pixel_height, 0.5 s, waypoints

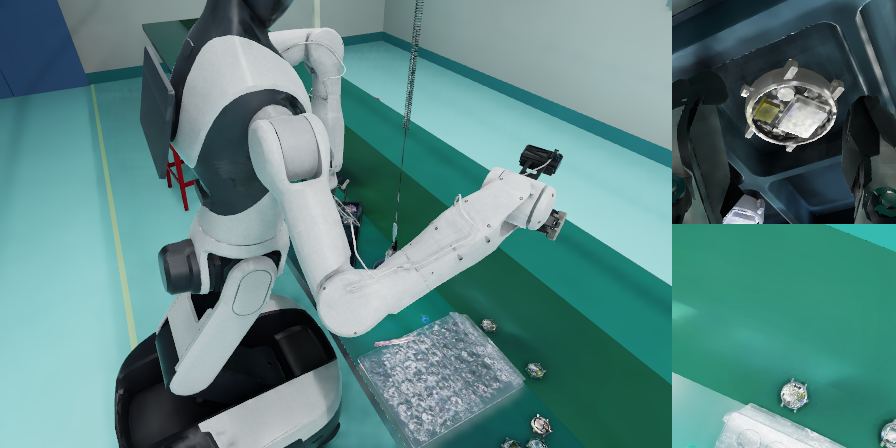R 409 525 684, 50 60 62, 78 0 -62, 120. L -35 864 1060, 0 100 0, 54 0 84, 43. Camera 886, 0 62 78, 100 0 0

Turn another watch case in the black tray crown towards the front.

L324228042499468500499
